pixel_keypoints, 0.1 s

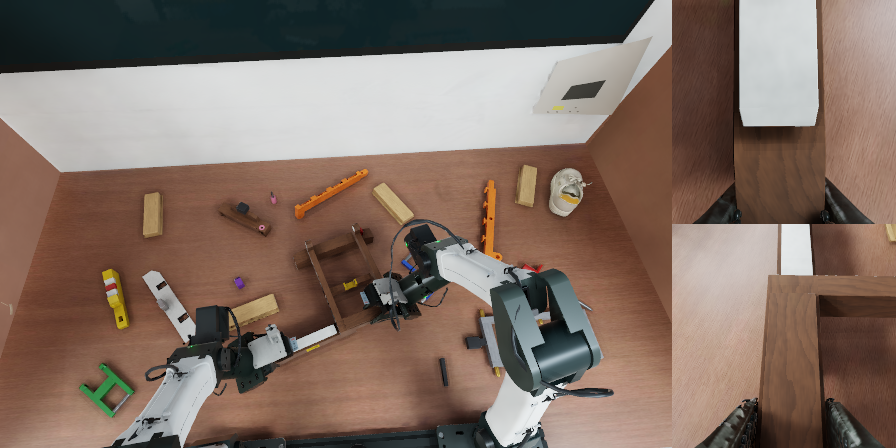R 80 198 793, -72 57 39, -37 -80 48, 28. L -141 299 791, 47 28 84, 39 79 -48, 28. Camera 865, -1 -48 -88

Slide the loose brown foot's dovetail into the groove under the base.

R580592500538639509535627492 L403702501443706507440692490
